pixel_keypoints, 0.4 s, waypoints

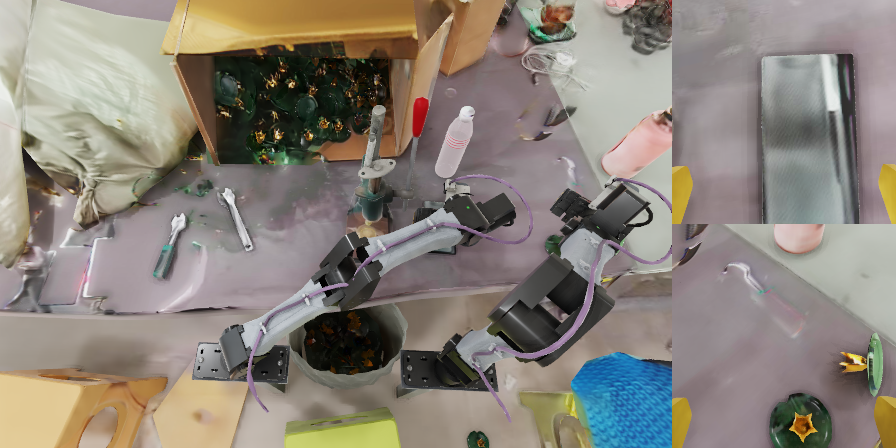R 569 -24 873, 51 -25 82, 76 58 -30, 92. L 260 -7 956, -1 -13 99, 99 11 2, 93. Camera 929, 0 -46 -89

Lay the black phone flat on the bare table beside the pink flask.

R738509506713468508763512505 L601539362600547391558500368
